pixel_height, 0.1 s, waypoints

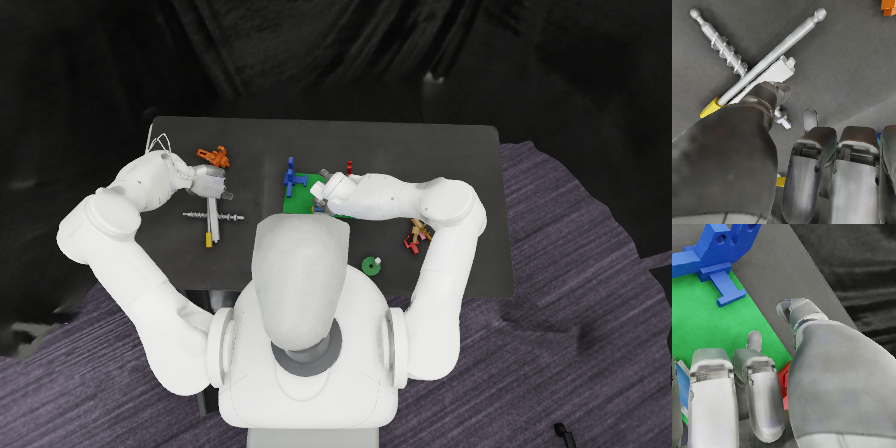R -28 1171 508, -57 40 72, -12 -90 41, 34, tips -40 -78 198, -37 -118 196, -17 -77 100, 3 -78 93, 23 -84 83. L -344 1160 456, -8 96 27, 99 5 10, 29, tips -45 76 198, -43 112 197, -20 75 101, 1 77 96, 18 80 85. Camera 1240, 1 95 30, 100 -1 0

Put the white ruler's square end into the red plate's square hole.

R322180069500500500502t500499500i500501500 L215194079501501500503t500500500i500500500r500500500l500500500
